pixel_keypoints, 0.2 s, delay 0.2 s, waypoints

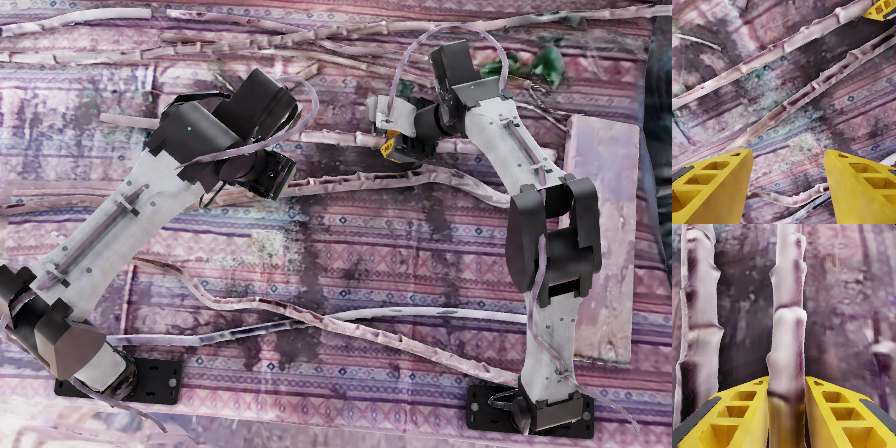R 89 -142 1062, -62 16 76, 5 -97 24, 21. L -108 -85 884, 11 -1 99, 87 49 -9, 51. Camera 1045, 0 -22 -98

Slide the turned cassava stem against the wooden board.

R615352511561390512562373507 L421371518457436509437370518
